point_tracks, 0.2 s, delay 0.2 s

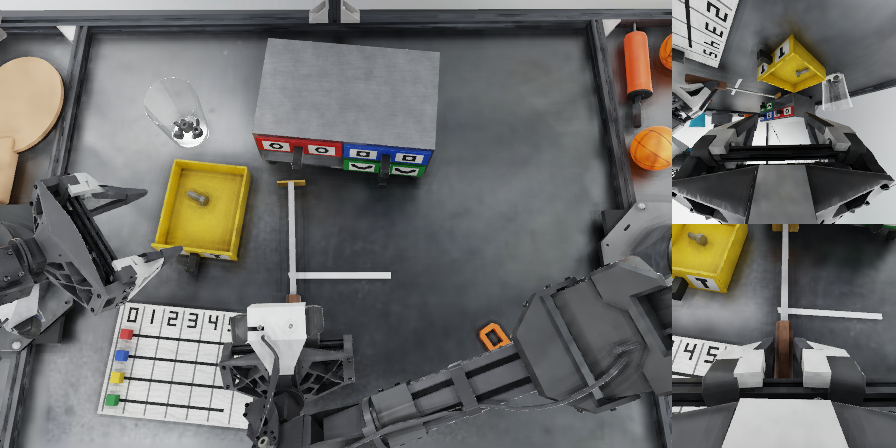R -56 120 645, -2 -46 89, 100 -6 -1, 17. L -217 0 583, 61 -24 75, -58 -78 23, 79. Camera 688, -1 -29 -96
0: (286.5, 383.5, 0.538)
1: (279.2, 316.2, 0.645)
2: (307.2, 314.5, 0.644)
10: (47.4, 252.2, 0.493)
11: (133.5, 191.9, 0.594)
12: (175.0, 257.1, 0.572)

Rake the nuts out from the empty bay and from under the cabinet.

0: (283.4, 377.8, 0.529)
1: (282.2, 309.3, 0.635)
2: (297.6, 308.6, 0.635)
10: (47.3, 252.2, 0.492)
11: (133.5, 191.8, 0.594)
12: (175.2, 257.3, 0.571)
